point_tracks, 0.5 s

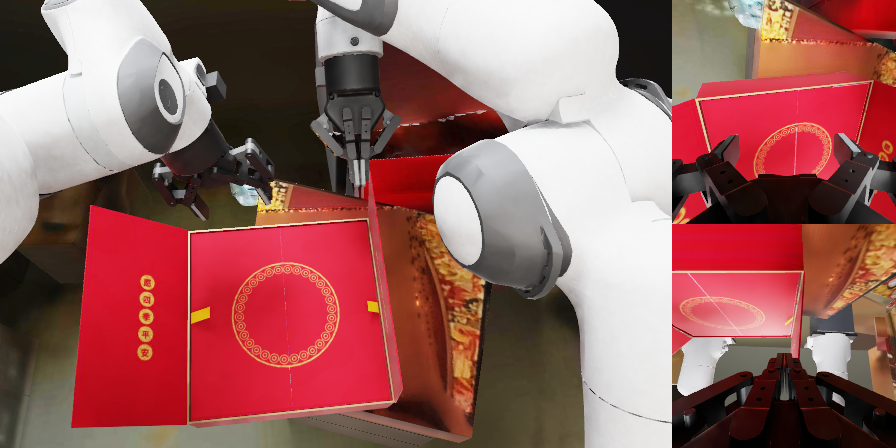R 32 -71 761, 7 99 11, 99 -8 9, 2. L -136 -26 741, 29 55 78, 96 -22 -19, 85. Camera 849, 0 -44 -90
0: (352.9, 85.1, 0.748)
1: (350.9, 173.4, 0.760)
2: (366.7, 172.3, 0.762)
10: (192.0, 146.1, 0.647)
11: (271.5, 196.1, 0.731)
12: (200.5, 213.6, 0.751)

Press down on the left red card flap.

0: (410.3, 91.0, 0.759)
1: (407.0, 177.9, 0.770)
2: (422.5, 176.8, 0.772)
10: (217.8, 170.5, 0.652)
11: (299.1, 204.5, 0.738)
12: (230.8, 223.5, 0.766)
